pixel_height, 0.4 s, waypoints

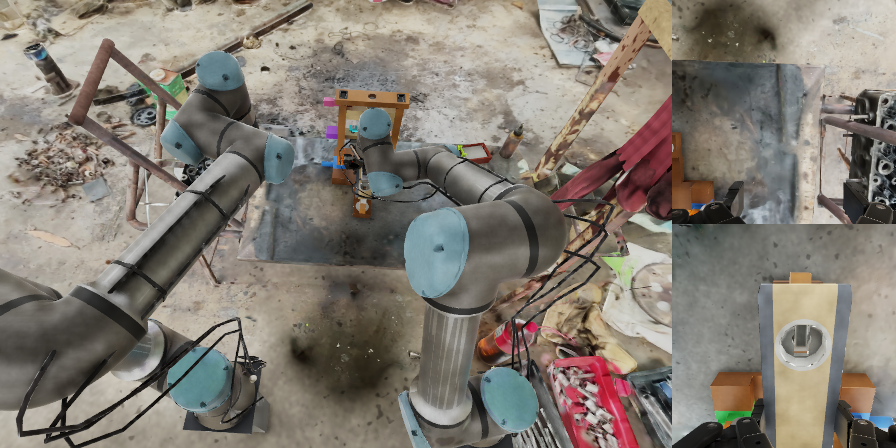R 112 892 769, 3 94 35, -100 0 7, 57. L -187 711 635, 1 98 20, -100 1 3, 82. Camera 1015, 2 84 54, 100 -2 0

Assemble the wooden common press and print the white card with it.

R365172119501500505459 L254163303500500500501
